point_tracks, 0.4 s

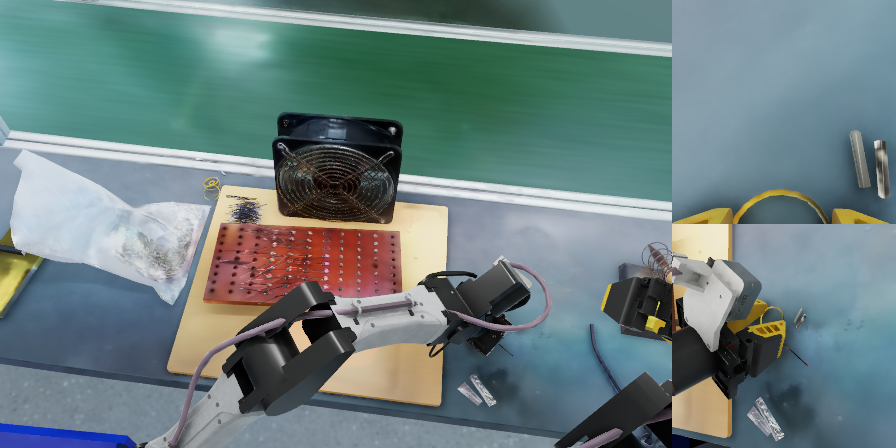R 391 117 810, -39 -2 92, 85 38 37, 94. L 247 157 1039, 41 15 90, 67 62 -41, 31. Camera 968, 0 -55 -84
0: (726.6, 331.2, 0.700)
1: (607.0, 299.7, 0.789)
2: (665.9, 328.5, 0.832)
10: (468.7, 317.9, 0.931)
11: (496.4, 329.3, 1.028)
12: (473.1, 308.3, 1.049)

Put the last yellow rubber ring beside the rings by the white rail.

0: (726.6, 331.2, 0.700)
1: (607.0, 299.7, 0.789)
2: (665.9, 328.4, 0.832)
10: (467.8, 307.2, 0.885)
11: (498.5, 316.1, 0.983)
12: (477.4, 297.6, 1.001)
